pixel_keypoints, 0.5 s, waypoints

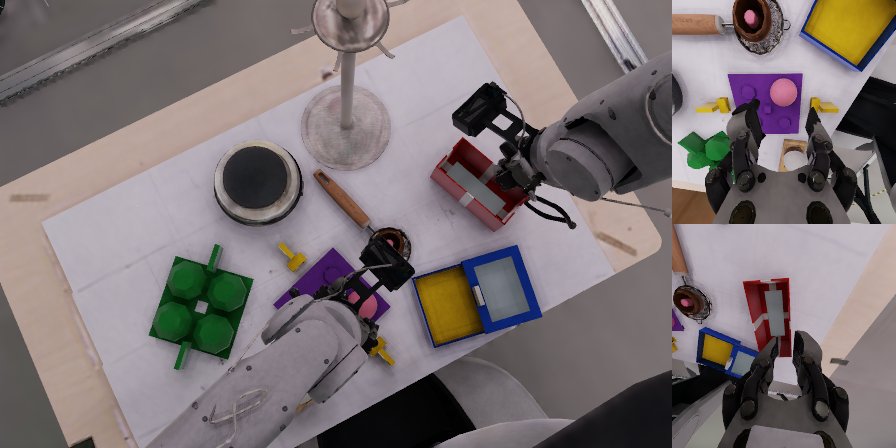R 247 -85 946, -18 -1 98, 72 -69 13, 20. L 29 128 944, 22 -3 98, 70 71 -13, 59. Camera 1024, 0 -18 -98

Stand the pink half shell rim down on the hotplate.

R717393500666420500682395500 L502654500539662500500600500
